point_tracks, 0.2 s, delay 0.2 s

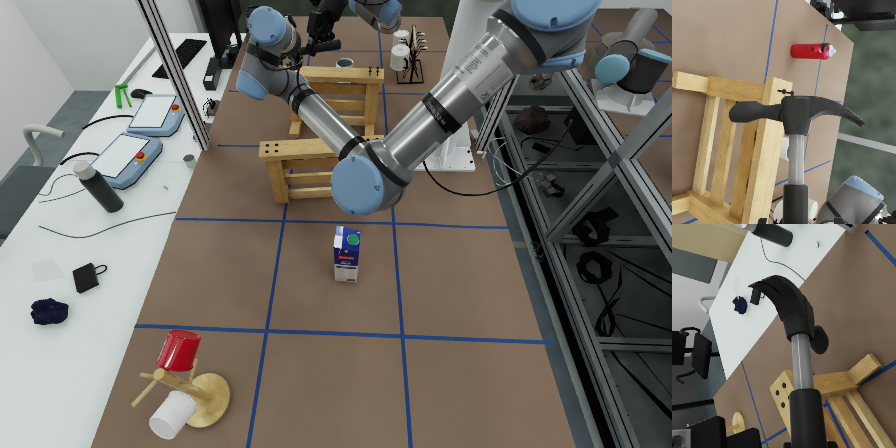R -79 -550 1088, -48 86 19, 40 1 92, 27. L -116 -532 1043, 12 -32 94, -13 -94 -31, 50. Camera 1011, -1 -58 -81
0: (329.1, 12.9, 1.065)
1: (307.6, 46.3, 1.067)
2: (314.4, 53.4, 1.110)
10: (287.6, 41.2, 0.930)
11: (295.8, 35.3, 1.032)
12: (299.5, 60.8, 1.053)

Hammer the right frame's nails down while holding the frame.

0: (329.1, 12.9, 1.065)
1: (309.7, 48.4, 1.079)
2: (312.6, 51.5, 1.097)
10: (291.3, 44.7, 0.981)
11: (299.7, 38.9, 1.083)
12: (302.6, 63.1, 1.104)
